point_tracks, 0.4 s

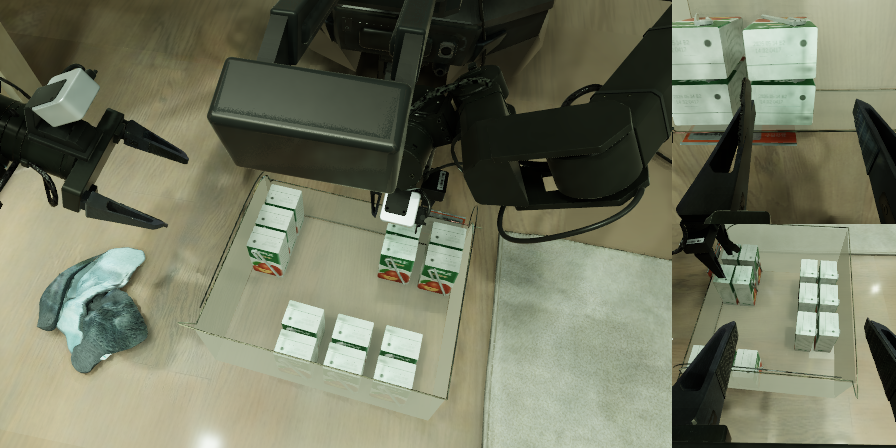R -183 -39 546, 90 36 26, -19 84 -51, 80. L 90 -15 746, -6 67 74, -96 -23 13, 59. Camera 768, 0 -52 -86
0: (46.1, 142.5, 0.514)
1: (179.8, 151.6, 0.571)
2: (146.1, 227.0, 0.520)
10: (412.1, 150.2, 0.657)
11: (371.7, 207.7, 0.751)
12: (424.6, 220.2, 0.741)

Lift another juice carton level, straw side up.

0: (46.1, 142.5, 0.515)
1: (179.8, 151.6, 0.571)
2: (146.1, 226.9, 0.520)
10: (423.1, 143.0, 0.671)
11: (383.7, 199.1, 0.768)
12: (435.4, 211.3, 0.756)
